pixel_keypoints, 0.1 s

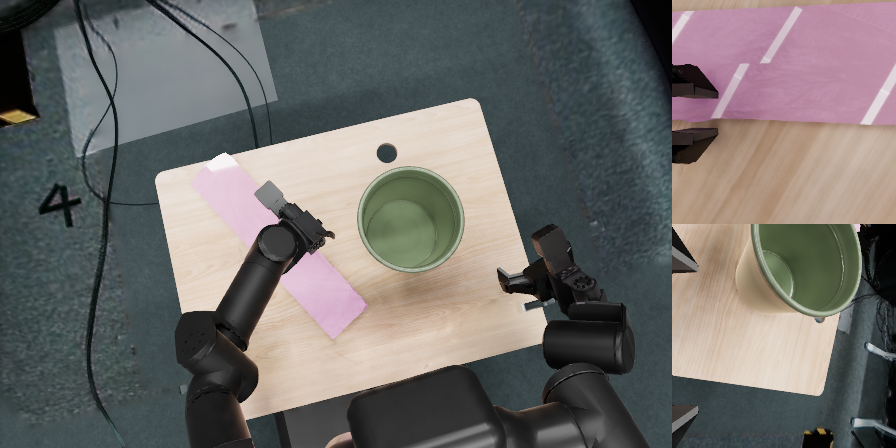R 360 61 1242, -28 -34 90, 86 -50 8, 107. L -68 41 1455, 0 18 98, 73 -67 12, 29. Camera 1457, 0 -18 -98

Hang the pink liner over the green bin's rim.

L469514503480515503462540502
